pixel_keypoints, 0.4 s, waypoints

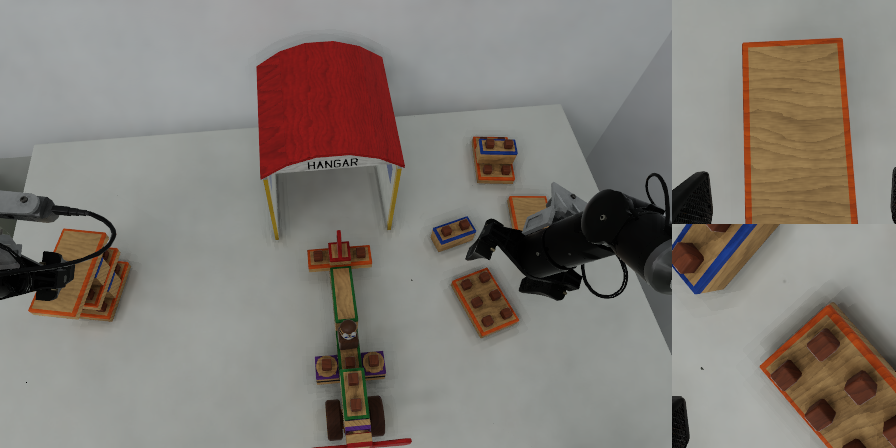R 235 64 753, -31 28 91, 86 50 14, 92. L -374 58 660, 6 3 100, 99 10 -6, 74. Camera 772, 0 -51 -86

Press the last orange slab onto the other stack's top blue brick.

R737501564659501574731526562 L137577501241575499167563501
